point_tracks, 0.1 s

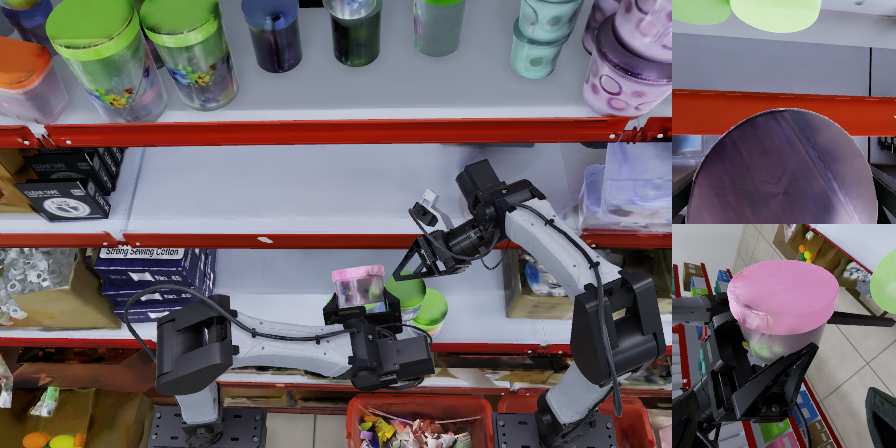R 129 83 1038, -78 50 37, 45 5 89, 97. L 44 130 1081, -4 -54 84, -99 12 4, 83. Camera 1339, -6 -52 -85
0: (472.4, 238.1, 0.994)
1: (399.0, 273.2, 0.986)
2: (422.5, 271.9, 1.091)
10: (365.9, 345.1, 0.981)
11: (332.1, 300.7, 1.083)
12: (389.5, 293.8, 1.079)

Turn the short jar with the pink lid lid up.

0: (457.9, 243.4, 1.006)
1: (385.5, 278.9, 1.000)
2: (411.5, 277.7, 1.103)
10: (365.8, 345.1, 0.980)
11: (334.0, 300.4, 1.083)
12: (387.6, 293.9, 1.079)
